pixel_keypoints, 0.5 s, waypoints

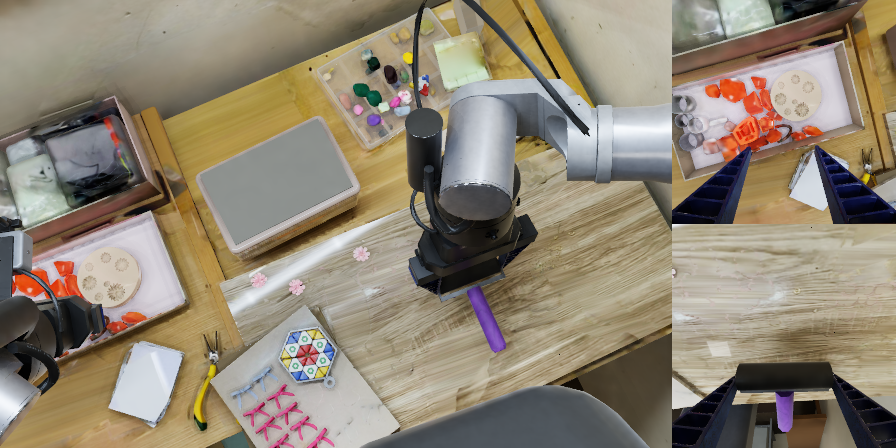R 171 66 897, 9 44 90, 93 -35 8, 90. L -328 106 842, -6 -12 99, 99 -15 4, 64. Camera 957, 0 -22 -97

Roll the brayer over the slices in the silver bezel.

R546602477513673480583632479 L194673500264623500199639500
